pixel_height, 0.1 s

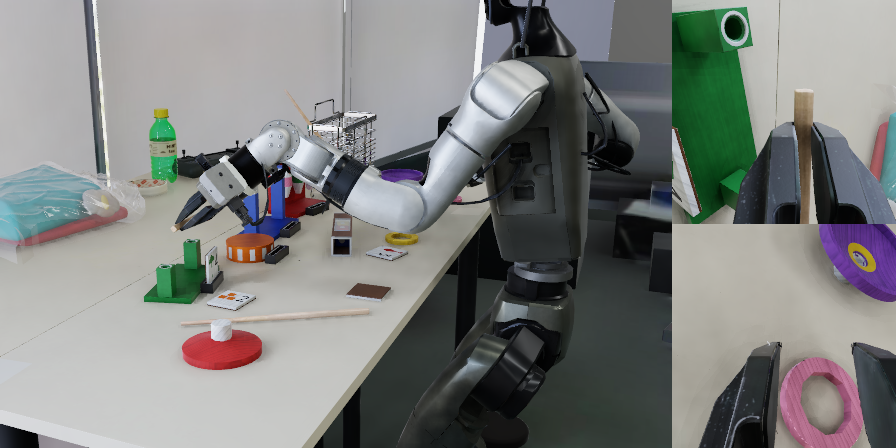R 206 349 1539, -62 43 65, 44 -49 75, 31. L -208 301 1066, -76 64 -4, -64 -74 20, 7. Camera 400, 0 27 96, 100 0 0

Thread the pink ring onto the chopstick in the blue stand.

R453184042487510511499 L185222099500500500493
